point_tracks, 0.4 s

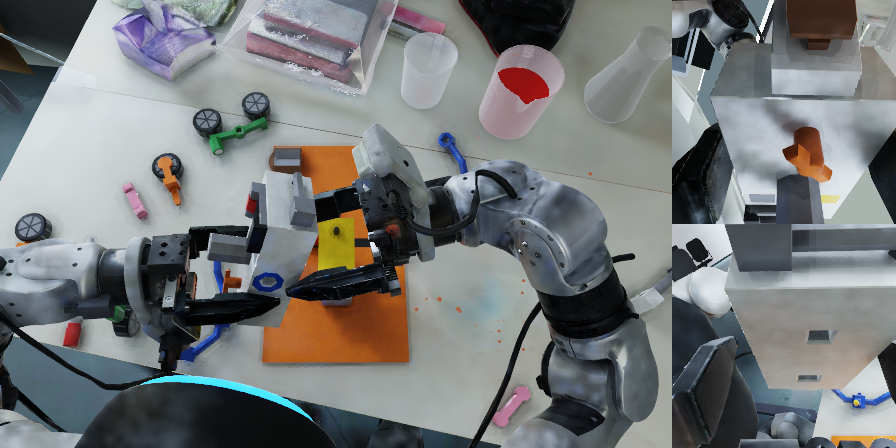R -34 22 420, -97 23 5, -13 -69 71, 75. L -63 40 437, 99 -4 12, -12 -70 70, 64. Camera 682, 0 -37 -93
0: (436.1, 217.7, 0.414)
1: (300.1, 295.4, 0.386)
2: (292.0, 211.8, 0.453)
10: (121.2, 277.5, 0.422)
11: (263.6, 235.0, 0.467)
12: (265.5, 309.2, 0.408)

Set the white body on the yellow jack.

0: (528.9, 234.9, 0.440)
1: (389.1, 273.6, 0.428)
2: (394.6, 194.4, 0.492)
10: (155.1, 239.6, 0.413)
11: (281.5, 238.1, 0.494)
12: (296.2, 286.2, 0.440)
